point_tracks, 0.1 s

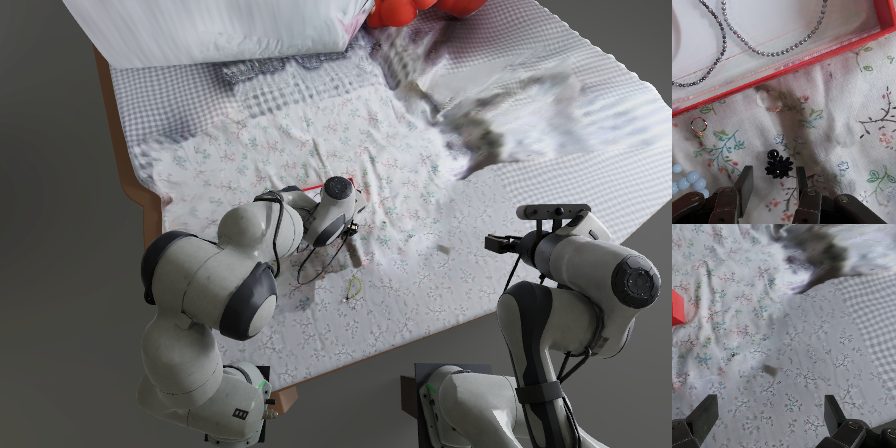R 393 32 845, -1 -13 99, 100 -2 1, 88. L -1 35 1218, 0 35 94, 99 11 -4, 39. Camera 1190, 2 -35 -94
0: (538.2, 248.6, 0.726)
1: (485.5, 238.6, 0.845)
2: (533.0, 237.8, 0.845)
10: (336.0, 221.7, 1.105)
11: (344.8, 235.8, 1.217)
12: (326.8, 233.7, 1.219)

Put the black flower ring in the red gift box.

10: (337.7, 221.0, 1.117)
11: (345.7, 234.7, 1.229)
12: (327.8, 232.7, 1.230)
